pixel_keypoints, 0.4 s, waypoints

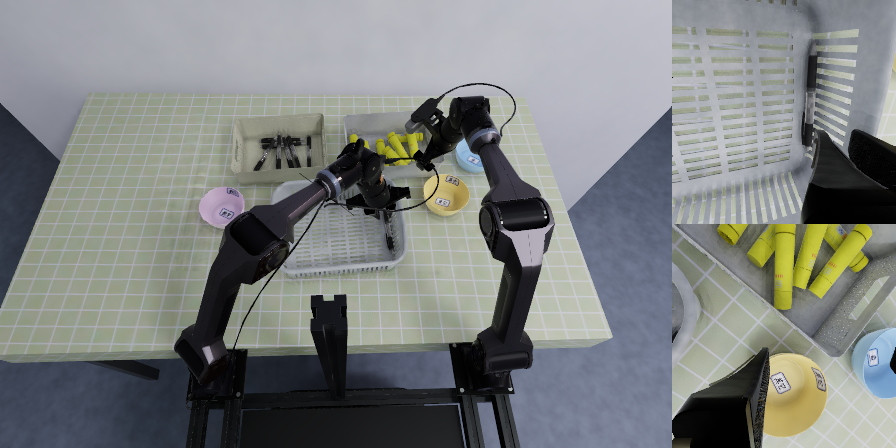R 249 -182 963, -3 18 98, 72 -68 14, 99. L 114 -27 923, 28 43 86, 96 -18 -22, 21. Camera 894, -2 -48 -87

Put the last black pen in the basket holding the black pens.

R613363500581418499615368501 L539453514557488513538492513
